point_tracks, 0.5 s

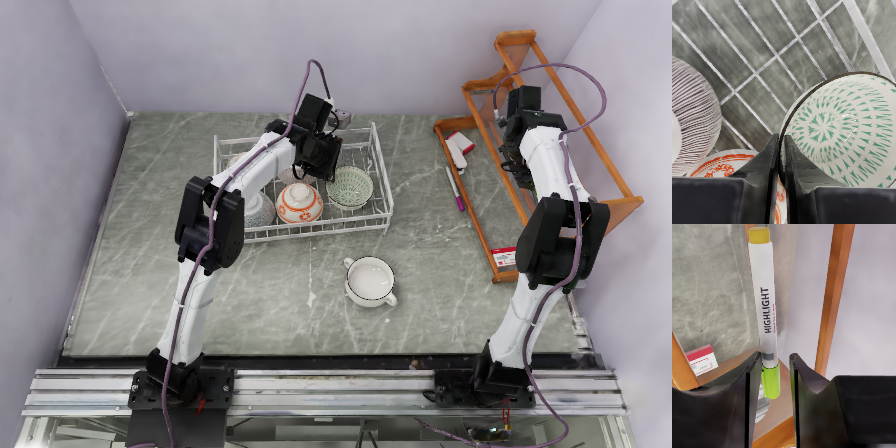R 450 -95 1005, 48 20 85, 84 -39 -38, 25. L -12 -114 1080, 42 9 91, 84 34 -42, 5. Camera 967, 4 -52 -85
0: (530.6, 165.1, 0.903)
1: (526.7, 185.9, 1.014)
2: (546.9, 177.3, 0.997)
10: (307.2, 166.6, 0.971)
11: (335.3, 178.2, 1.074)
12: (326.5, 175.1, 1.085)

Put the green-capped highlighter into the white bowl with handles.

0: (530.2, 167.5, 0.909)
1: (525.6, 188.2, 1.021)
2: (545.3, 180.0, 1.004)
10: (306.7, 167.4, 0.972)
11: (333.2, 178.6, 1.077)
12: (326.2, 176.1, 1.085)
